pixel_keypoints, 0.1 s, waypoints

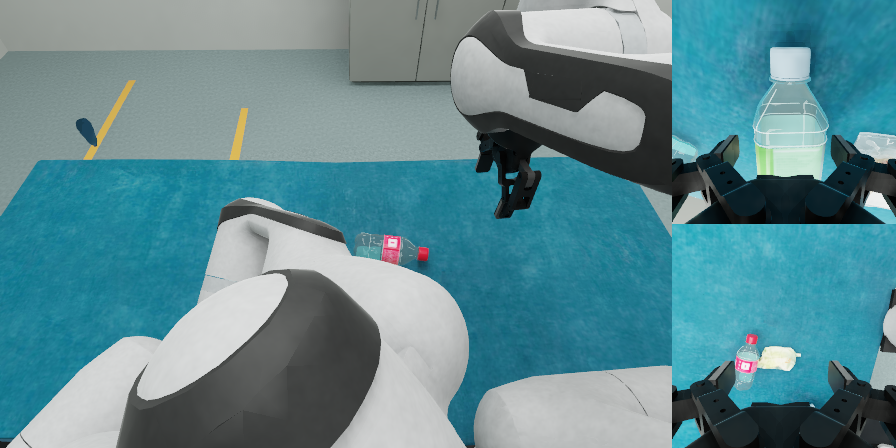R 231 -50 630, 2 62 79, 10 78 -61, 85. L -53 156 808, -5 17 98, -90 42 -12, 85. Camera 772, -1 -63 -77

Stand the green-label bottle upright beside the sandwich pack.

L469624508454632510485610504
